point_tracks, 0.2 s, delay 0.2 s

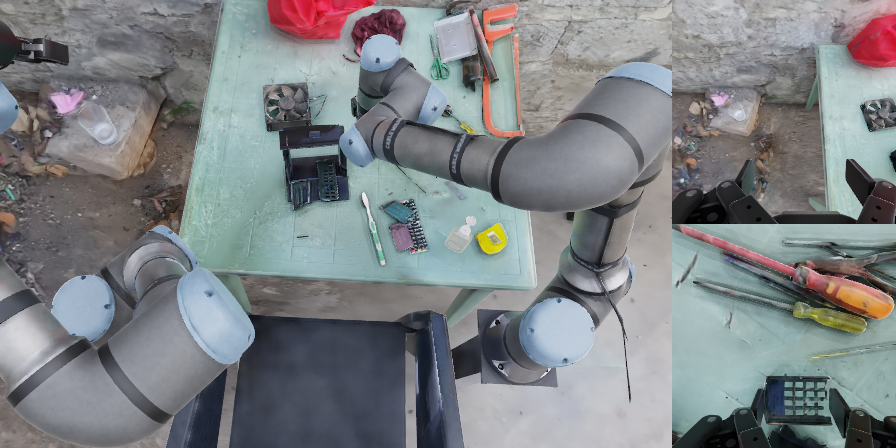R 84 -214 1216, 0 37 93, 55 78 -31, 64. L -498 -278 818, 0 -16 99, 100 3 1, 87. Camera 1108, 1 -37 -93
0: (373.2, 110.2, 1.105)
1: (360.3, 126.5, 1.229)
2: (379.2, 150.8, 1.203)
10: (-10.5, 43.6, 0.700)
11: (71.7, 59.5, 0.818)
12: (7.7, 57.2, 0.818)

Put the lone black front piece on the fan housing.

0: (373.0, 108.9, 1.101)
1: (361.1, 126.8, 1.223)
2: (377.6, 147.9, 1.201)
